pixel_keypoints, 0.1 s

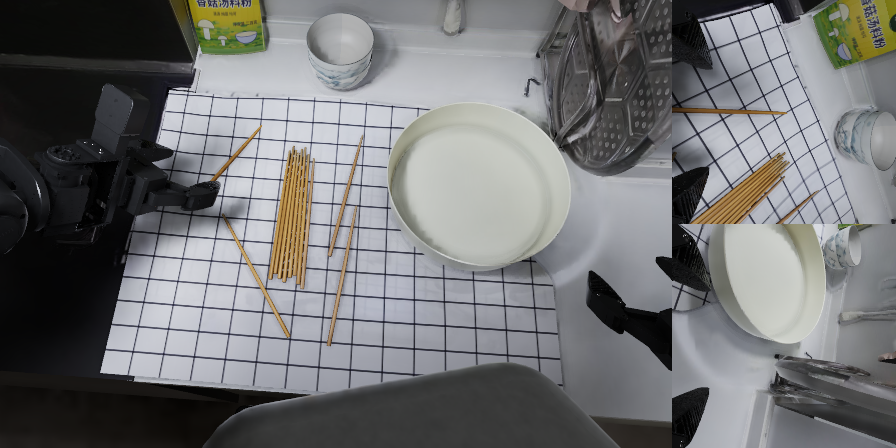R 387 53 672, -15 -53 83, 98 -19 5, 92. L -217 -88 777, 39 -22 89, 81 53 -23, 92. Camera 771, 0 -38 -93

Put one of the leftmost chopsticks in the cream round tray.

L307433500389444501338392499
